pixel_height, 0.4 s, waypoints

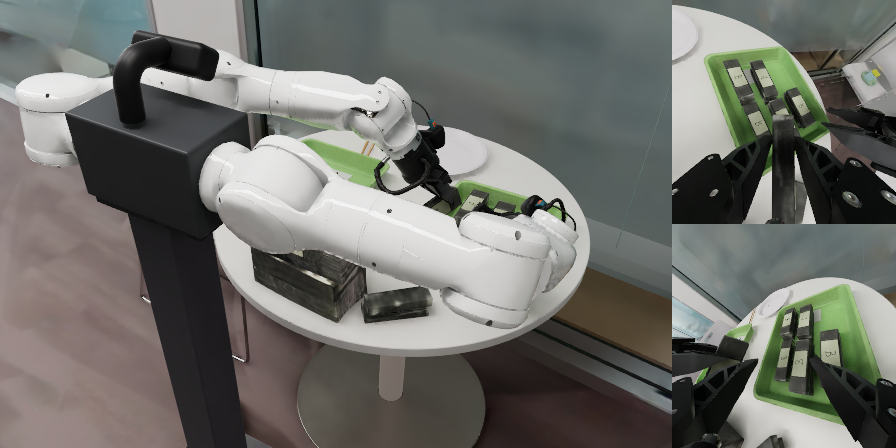R 300 760 996, -7 50 86, 80 54 -26, 65. L 215 738 1054, 54 83 10, 50 -23 -83, 22. Camera 922, -1 60 80, 100 1 0

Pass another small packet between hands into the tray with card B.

R445210175520489526501 L431175194489469479486
